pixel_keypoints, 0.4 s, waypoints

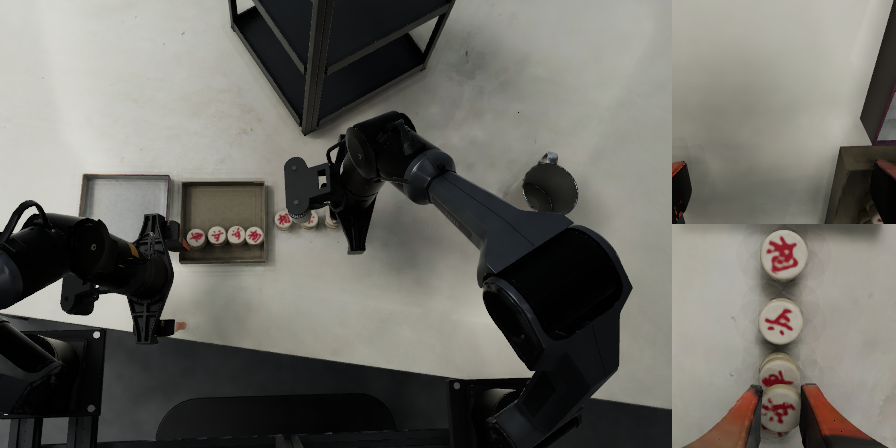R 5 -19 859, -20 31 93, -7 -95 30, 24. L -219 85 820, 22 24 94, -1 -97 25, 100. Camera 858, 9 -28 -96

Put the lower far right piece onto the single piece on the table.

R544438506521499507519467503
